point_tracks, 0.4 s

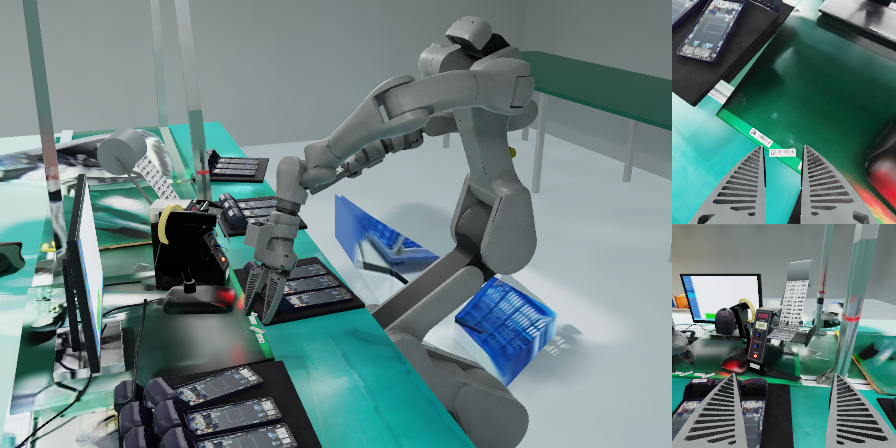R -85 -110 2116, -87 45 -21, -37 -32 87, 119. L -179 205 1770, -27 96 0, -77 -22 60, 49. Camera 841, 0 -94 -34
0: (342.9, 164.6, 2.140)
1: (313.8, 191.0, 2.055)
2: (296.6, 177.1, 2.176)
10: (271.9, 263.0, 1.769)
11: (247.2, 309.1, 1.791)
12: (268.6, 317.8, 1.749)

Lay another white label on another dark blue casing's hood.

0: (342.9, 164.6, 2.140)
1: (313.8, 191.0, 2.055)
2: (296.7, 177.2, 2.176)
10: (271.1, 271.1, 1.770)
11: (246.5, 317.1, 1.792)
12: (268.3, 326.1, 1.751)
